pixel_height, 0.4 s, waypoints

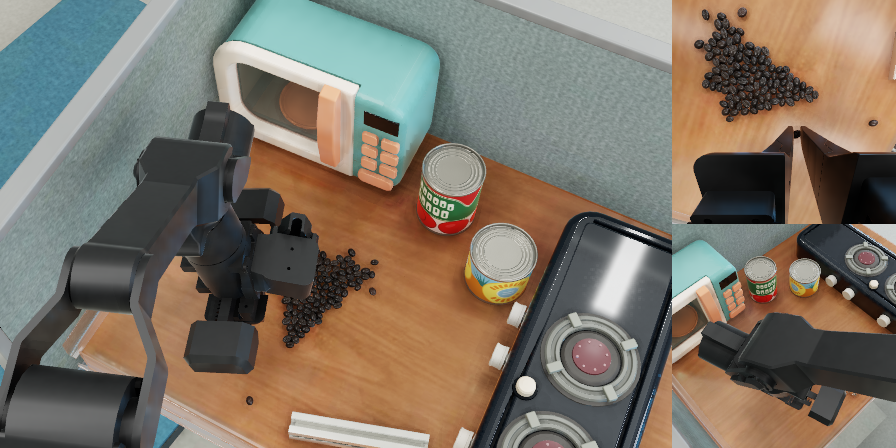R -81 822 389, 20 98 -2, -13 0 -99, 6. Camera 853, 0 86 51, 100 0 0

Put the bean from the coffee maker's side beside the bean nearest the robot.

R255315035499499500494
